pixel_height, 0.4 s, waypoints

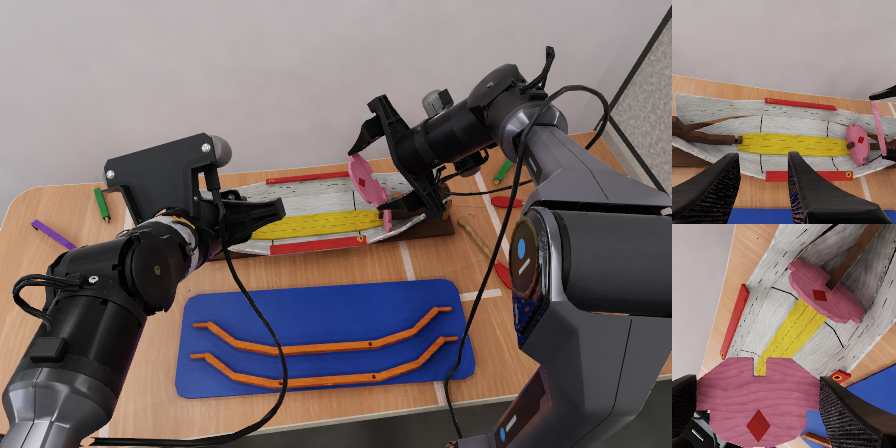R 51 503 422, -57 80 21, 47 52 -71, 79. L -125 437 316, 12 65 75, 96 -28 8, 31. Camera 646, 0 83 56, 100 0 0

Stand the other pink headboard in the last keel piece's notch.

R278188166463513542487 L227210210500500500499
